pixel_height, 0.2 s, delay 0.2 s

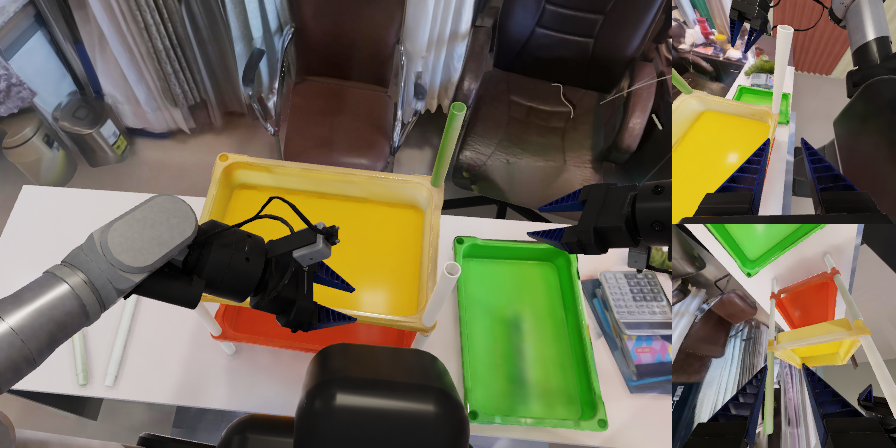R 320 707 393, -55 77 32, -50 0 -86, 51. L 11 670 244, 84 55 -7, 3 -16 -99, 47. Camera 1204, -1 87 49, 100 1 0

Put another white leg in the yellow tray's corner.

R539222497500500500501 L274323503488473526499
